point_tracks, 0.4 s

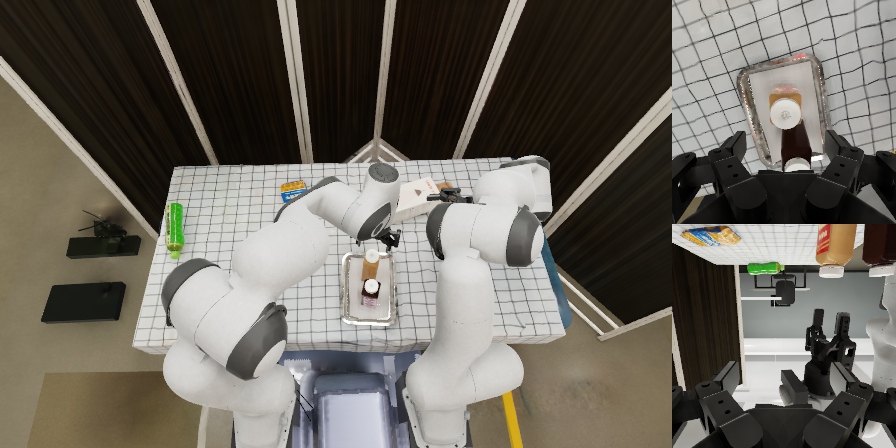R 283 -38 1148, -100 6 -1, 5 87 -49, 85. L 109 63 1133, 1 54 84, 97 21 -15, 74. Camera 1253, -2 -49 -87
0: (471.9, 208.9, 1.149)
1: (428.6, 196.4, 1.174)
2: (434.8, 226.5, 1.122)
10: (376.6, 223.1, 1.032)
11: (389.4, 248.9, 1.126)
12: (357.7, 242.0, 1.140)

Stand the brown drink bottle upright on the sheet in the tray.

done
